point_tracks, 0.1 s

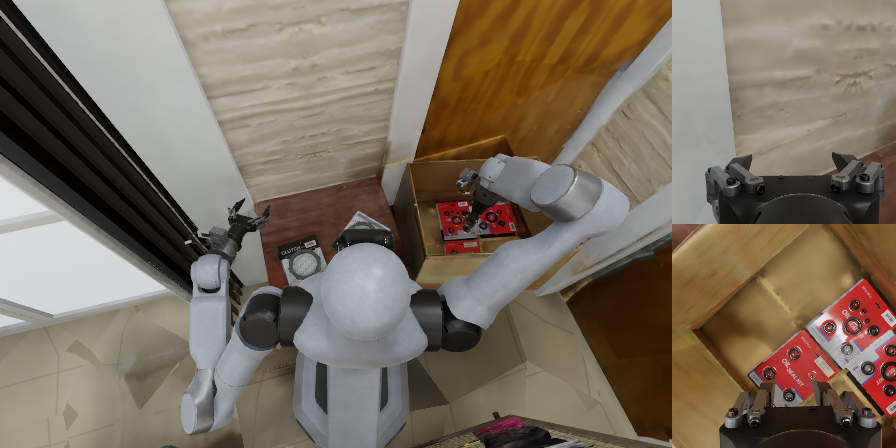R 446 3 1204, 5 45 89, 60 -73 33, 42. L -260 -71 1175, 29 -69 67, 96 24 -17, 90. Camera 1165, -2 -45 -89
0: (479.1, 207.2, 1.097)
1: (463.8, 231.6, 1.193)
2: (472.6, 218.1, 1.214)
10: (239.8, 227.8, 1.095)
11: (272.5, 206.3, 1.166)
12: (241.9, 198.7, 1.185)

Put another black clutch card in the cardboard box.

0: (471.8, 199.3, 1.064)
1: (456.6, 225.1, 1.160)
2: (466.1, 211.0, 1.181)
